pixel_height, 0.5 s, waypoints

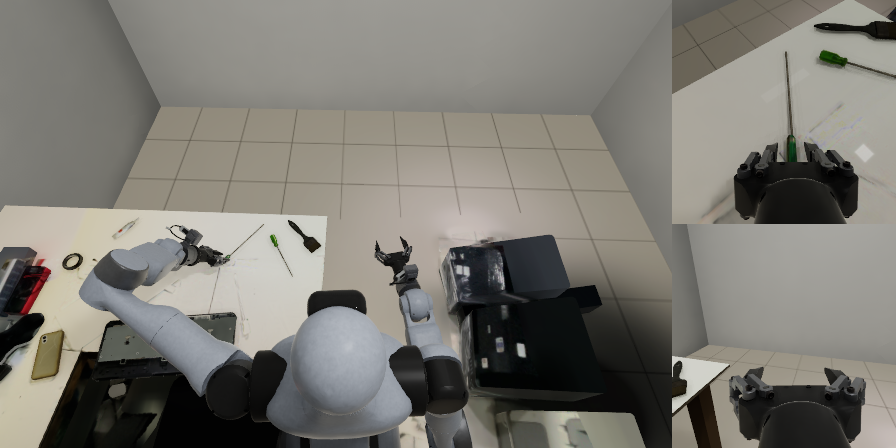R 182 1143 691, -17 23 96, 98 0 18, 90. L -445 1243 673, 33 85 41, 78 1 -63, 40. Camera 1266, -1 83 55, 100 1 0

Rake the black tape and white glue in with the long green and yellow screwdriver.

L224259017551499458501
